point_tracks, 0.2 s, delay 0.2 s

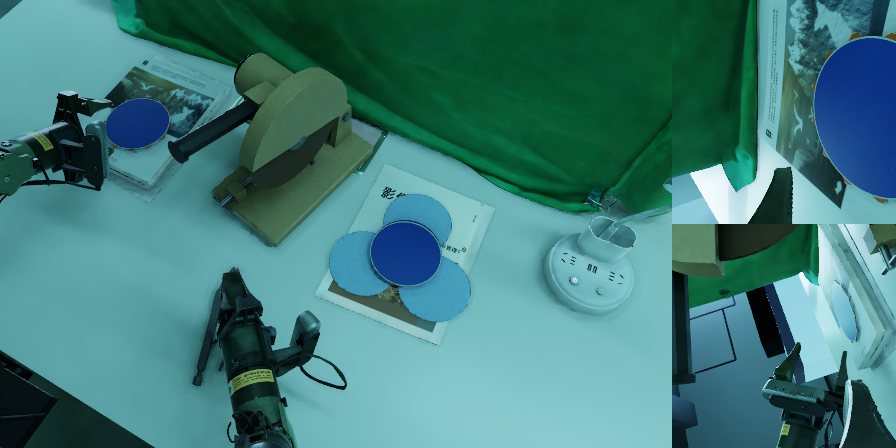R -140 87 730, -30 -74 60, -20 66 72, 26. L -384 -161 896, 33 -42 85, -17 86 49, 75. Camera 829, 1 -47 -88
0: (250.4, 368.6, 0.658)
1: (233.5, 278.1, 0.714)
2: (231.4, 297.9, 0.747)
10: (46.9, 148.5, 0.794)
11: (104.5, 153.4, 0.919)
12: (102.3, 98.8, 0.873)

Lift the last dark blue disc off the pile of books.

0: (250.4, 368.4, 0.658)
1: (233.4, 278.0, 0.714)
2: (231.4, 298.0, 0.747)
10: (81.7, 101.6, 0.840)
11: (131.3, 112.5, 0.966)
12: (130.7, 57.7, 0.918)
